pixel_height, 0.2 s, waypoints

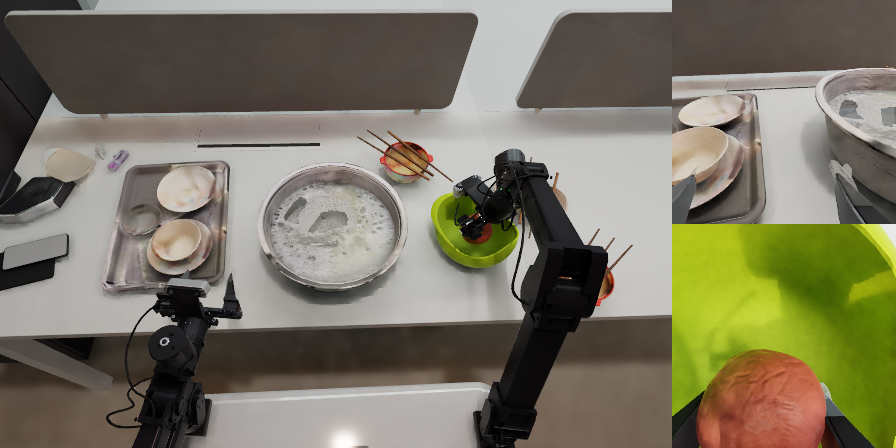R 356 830 519, -9 98 15, 85 0 53, 67. L -250 767 352, 8 10 99, 100 0 -8, 88. Camera 915, 1 84 54, 100 -2 0

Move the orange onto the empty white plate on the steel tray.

R474218133505496507487
